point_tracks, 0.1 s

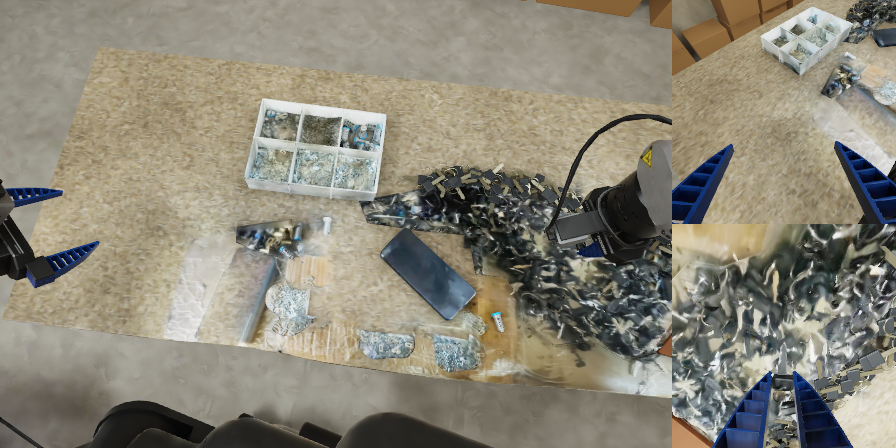R 429 35 824, -3 35 94, -19 -92 34, 20. L -399 -3 712, 60 -28 75, 64 73 -24, 102. Camera 845, 2 -35 -94
0: (623.8, 219.2, 0.711)
1: (586.9, 254.9, 0.817)
2: (578.6, 233.4, 0.830)
10: (-22.3, 246.9, 0.622)
11: (91.9, 251.8, 0.697)
12: (50.5, 192.8, 0.727)

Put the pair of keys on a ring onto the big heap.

0: (619.2, 221.9, 0.722)
1: (581.4, 251.3, 0.831)
2: (577.3, 240.6, 0.838)
